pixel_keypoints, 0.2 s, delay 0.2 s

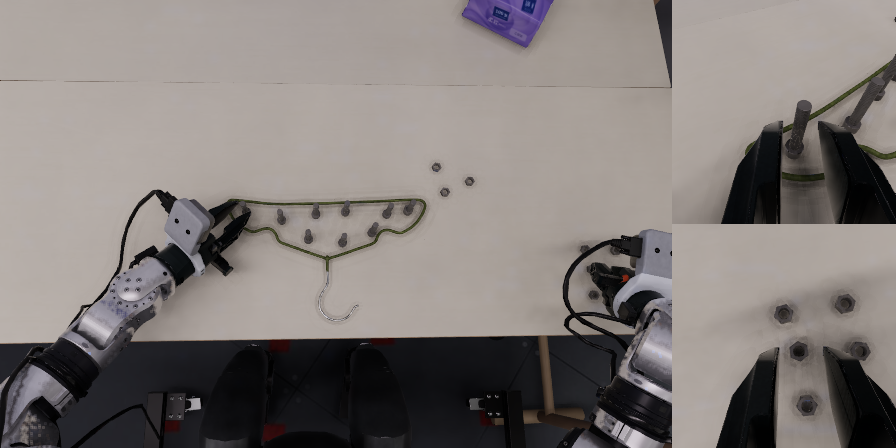R 379 64 704, 6 -34 94, 98 19 0, 25. L -137 -17 702, 60 -59 54, 77 60 -21, 20. Camera 719, 5 -25 -97

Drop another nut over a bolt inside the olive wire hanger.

R809637538744572531777575534 L330556461412486461388456462
